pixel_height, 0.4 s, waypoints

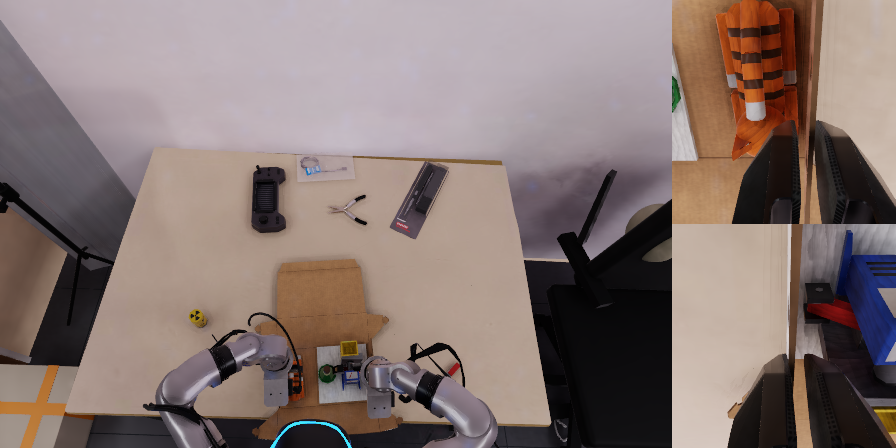R 104 1023 179, 0 97 25, -100 2 -6, 9. L -114 1021 168, -1 100 -9, -100 -1 -5, 10. Camera 1098, 1 87 48, 100 -2 0

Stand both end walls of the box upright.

R377368100499499501505 L275373100499500500499
